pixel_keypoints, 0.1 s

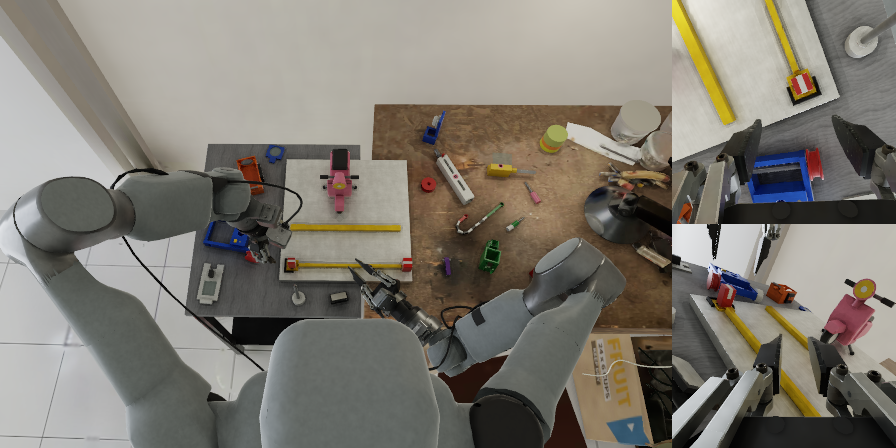R 46 101 1223, -67 -63 39, 63 -76 -15, 26. L -143 63 1230, 21 40 89, -34 89 -32, 61. Camera 1229, -1 -40 -91

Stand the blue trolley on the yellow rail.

R554613500512574500526549499 L419501504424550508445507503
